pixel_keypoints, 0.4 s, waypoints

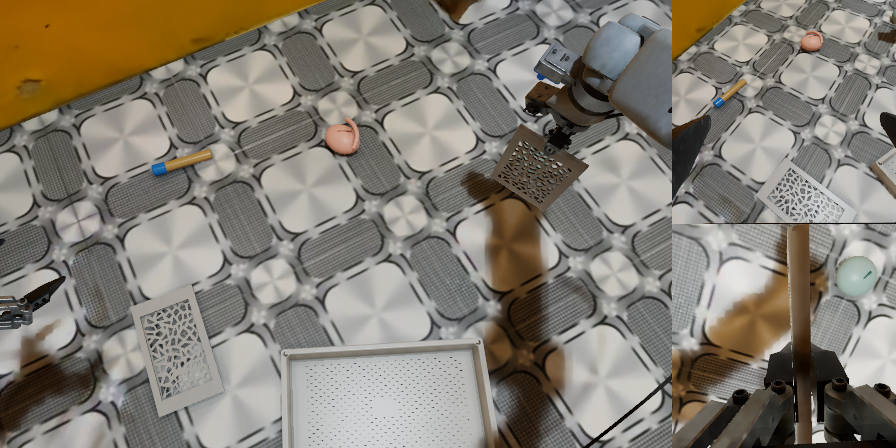R 385 -132 976, 6 28 96, 61 -77 19, 9. L -385 44 689, 40 -42 82, 87 45 -20, 101. Camera 1167, 0 -39 -92

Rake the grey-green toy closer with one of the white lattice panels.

R754303550729342550732327546
